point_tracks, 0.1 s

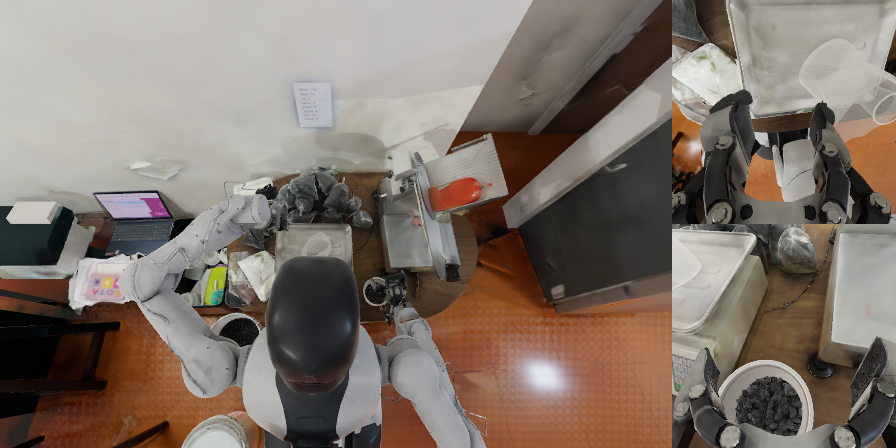R 193 200 1105, -28 -68 67, 96 -20 19, 120. L -203 14 1004, 17 22 96, 98 -6 -16, 47. Camera 1250, 2 -43 -90
0: (397.7, 300.9, 1.024)
1: (368.1, 278.8, 1.091)
2: (400.9, 270.5, 1.118)
10: (265.9, 220.2, 0.889)
11: (288.6, 227.4, 0.998)
12: (270.9, 228.4, 1.009)

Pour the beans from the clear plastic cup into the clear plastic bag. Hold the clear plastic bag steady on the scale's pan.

0: (398.4, 316.6, 1.015)
1: (368.3, 293.0, 1.077)
2: (401.2, 283.9, 1.107)
10: (268.6, 226.4, 0.878)
11: (291.7, 231.4, 0.988)
12: (274.6, 236.8, 0.997)
